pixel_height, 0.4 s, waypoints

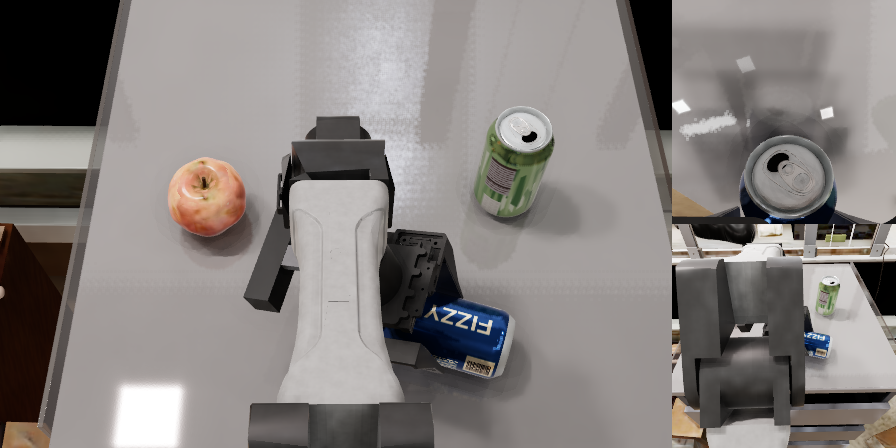R 100 710 302, 35 94 -4, 29 -7 95, 73. Camera 756, 0 86 50, 100 0 0

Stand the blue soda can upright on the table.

R443330032502500500500
